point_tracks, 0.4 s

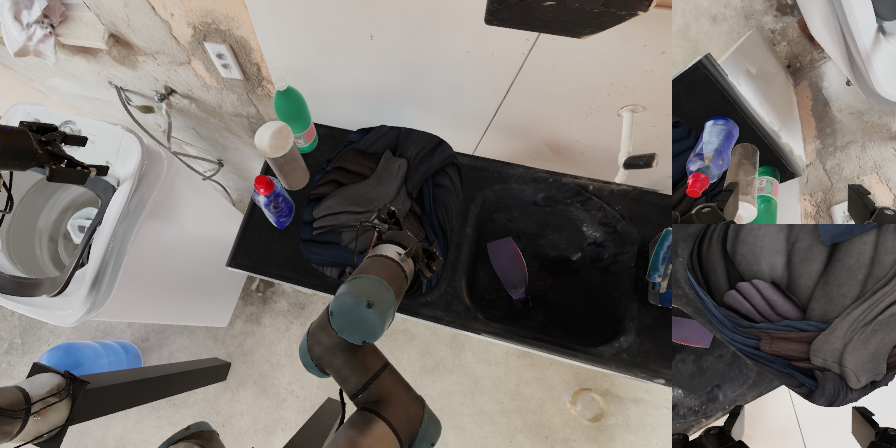R 156 5 686, 42 -34 84, -70 -71 5, 87. L -479 -136 702, 47 -8 88, -66 -69 30, 88. Camera 960, -13 -30 -94
0: (399.8, 251.7, 0.585)
1: (435.3, 246.2, 0.683)
2: (396.4, 207.2, 0.689)
10: (21.8, 149.4, 0.596)
11: (85.3, 139.6, 0.718)
12: (109.8, 173.4, 0.686)

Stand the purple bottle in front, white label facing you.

0: (399.8, 251.8, 0.585)
1: (435.3, 246.5, 0.683)
2: (396.4, 207.2, 0.688)
10: (1.4, 150.9, 0.590)
11: (69.1, 140.8, 0.711)
12: (92.9, 175.0, 0.679)
